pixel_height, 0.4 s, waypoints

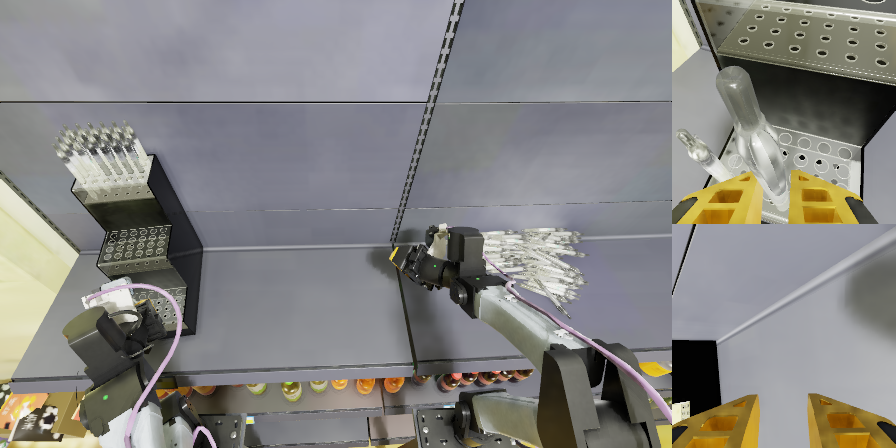R 163 669 423, -62 53 58, 61 79 -7, 20. L -383 640 284, -36 48 80, 91 -1 42, 10. Camera 805, 2 78 62, 100 -3 0

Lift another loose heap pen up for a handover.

R431258115447562500499 L133307157505496505490
